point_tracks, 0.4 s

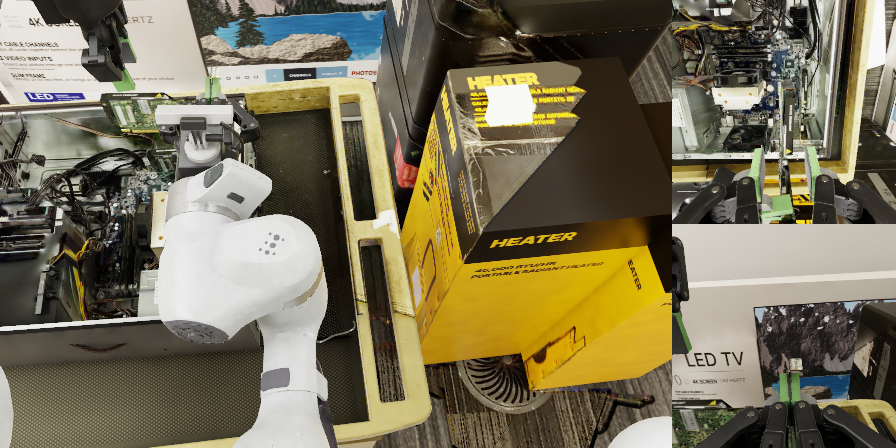R -165 -182 805, -5 -87 49, 100 -3 5, 3. L -272 -198 768, 0 45 89, -8 -89 45, 39. Camera 957, 0 -43 -90
0: (208.0, 161.8, 0.746)
1: (204.2, 88.6, 0.805)
2: (221.4, 88.3, 0.806)
10: (88.7, -5.2, 0.660)
11: (125.1, 51.3, 0.781)
12: (121.4, 87.2, 0.754)

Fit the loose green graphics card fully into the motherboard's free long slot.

0: (202.1, 165.4, 0.753)
1: (196.1, 89.6, 0.805)
2: (211.2, 88.8, 0.806)
10: (88.8, -5.3, 0.660)
11: (125.1, 51.1, 0.781)
12: (121.4, 87.1, 0.754)
